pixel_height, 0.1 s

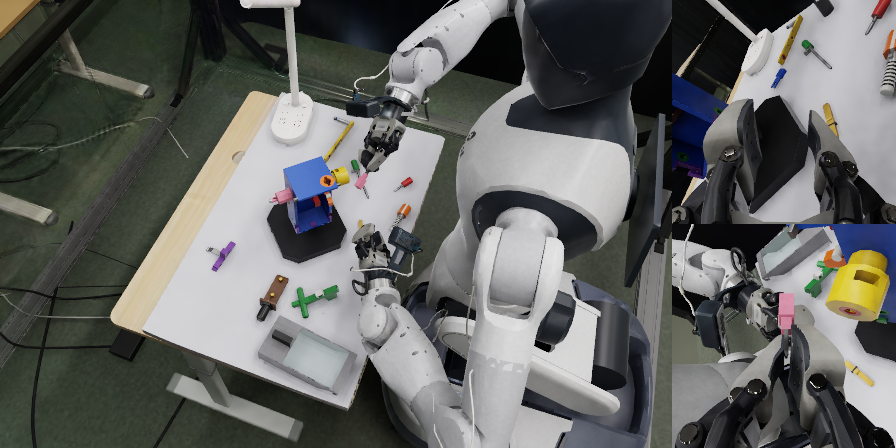R 73 989 776, -41 43 -80, -64 49 59, 2. L 81 1129 704, -8 9 99, 75 67 0, 35. Camera 1244, 0 84 54, 100 0 0

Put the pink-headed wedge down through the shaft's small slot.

R355148302493500516498 L360230160502511511501
